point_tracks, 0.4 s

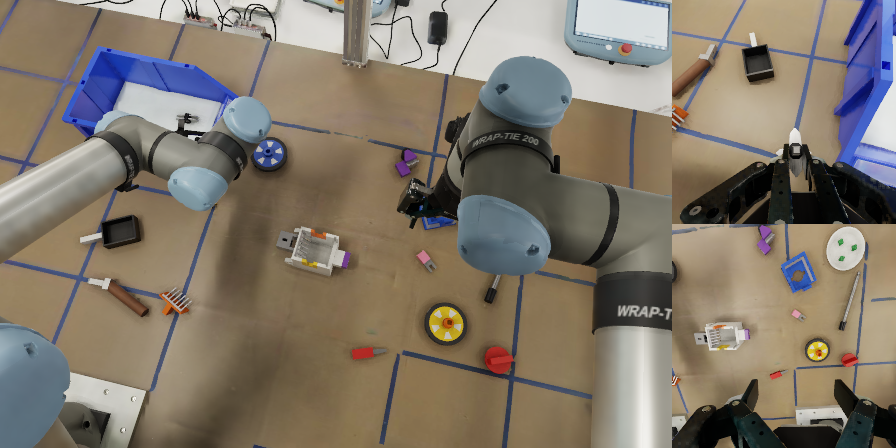R 161 11 676, -5 43 90, 96 27 -8, 87. L -293 -84 950, -50 28 82, -3 -95 31, 18. Camera 972, 0 -31 -95
0: (464.4, 192.8, 0.568)
1: (406.7, 221.8, 0.681)
2: (474.4, 240.9, 0.672)
10: (216.4, 164.0, 0.852)
11: (201.6, 177.6, 0.956)
12: (200.4, 193.5, 0.944)

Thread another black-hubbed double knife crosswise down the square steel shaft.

0: (464.4, 192.8, 0.568)
1: (406.7, 221.8, 0.680)
2: (474.5, 240.9, 0.672)
10: (217.7, 167.4, 0.864)
11: (203.2, 183.8, 0.966)
12: (202.6, 192.3, 0.960)
